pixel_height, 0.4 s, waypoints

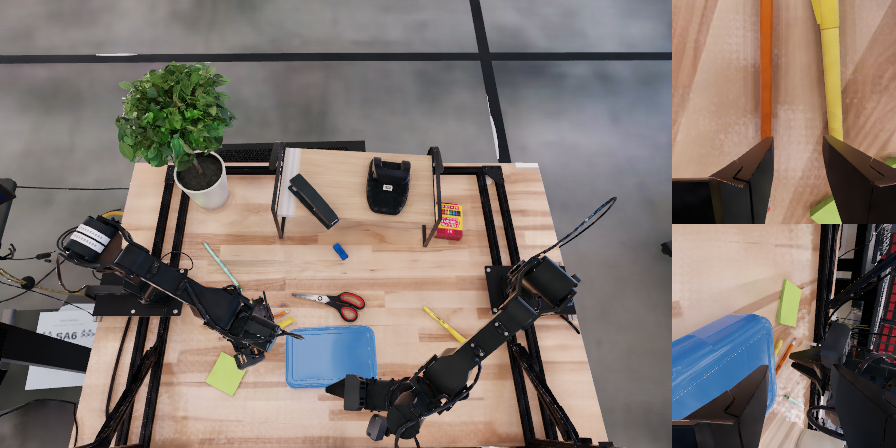R 10 914 47, -88 46 9, -46 -89 -1, 32. L -211 1011 180, 0 100 1, 41 1 -91, 25. Camera 1051, 1 91 42, 100 -1 0

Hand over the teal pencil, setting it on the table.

R337391137500500500501 L234308043500543501501
